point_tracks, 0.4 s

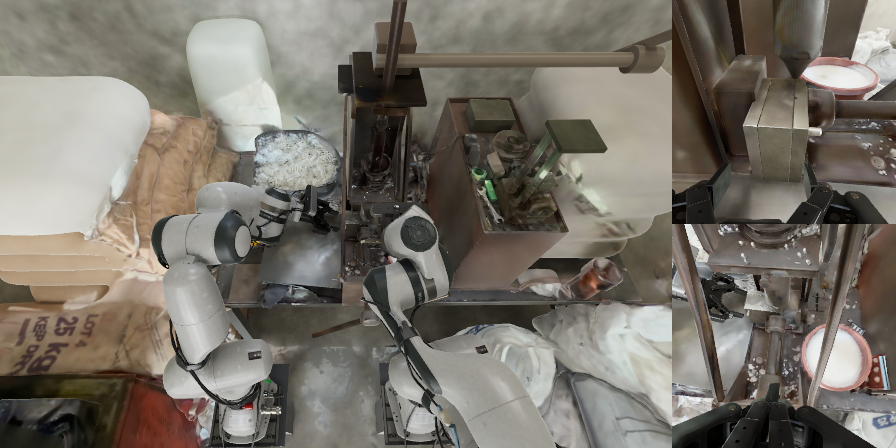R 143 58 1006, -3 11 99, 100 -3 4, 1. L 4 -9 1344, 87 25 43, 2 84 -54, 74. Camera 1266, 0 -54 -84
0: (394.2, 241.9, 0.887)
1: (382.4, 244.3, 1.006)
2: (389.5, 244.1, 1.006)
10: (309.0, 213.2, 1.292)
11: (337.5, 232.0, 1.318)
12: (336.8, 211.5, 1.369)

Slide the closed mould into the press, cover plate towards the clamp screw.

0: (413.3, 245.1, 0.887)
1: (400.2, 245.6, 1.007)
2: (407.2, 245.5, 1.007)
10: (306.8, 213.5, 1.280)
11: (335.3, 232.8, 1.306)
12: (335.0, 212.0, 1.357)
